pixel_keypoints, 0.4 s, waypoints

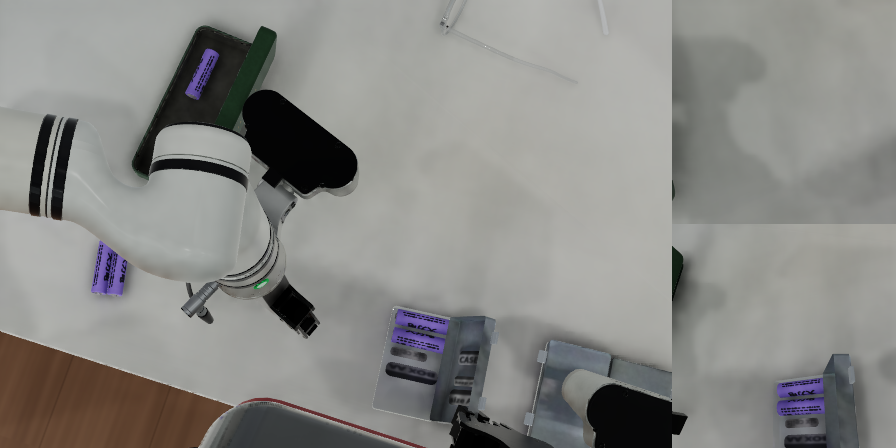R 115 168 945, -35 -23 91, 87 29 41, 9. L -55 64 963, 7 26 96, 76 61 -22, 58. Camera 1017, 0 -23 -97

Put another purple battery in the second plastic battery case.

R708874500624791501645800499 L308528503354640502317515505
